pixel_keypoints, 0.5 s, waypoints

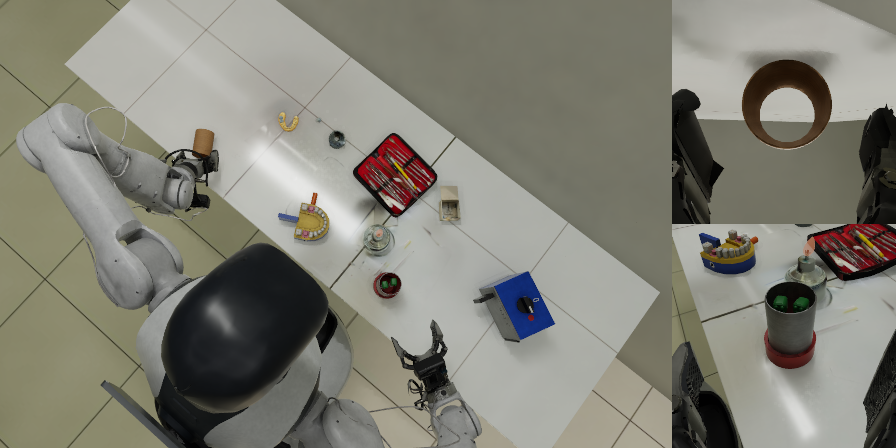R 190 261 1162, -38 -89 27, 93 -37 8, 104. L -399 -199 1369, 6 -49 87, -100 -10 1, 89. Camera 1348, 0 -19 -98

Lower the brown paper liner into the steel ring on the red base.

R596725500552671500599640500 L353419511352394510381398510
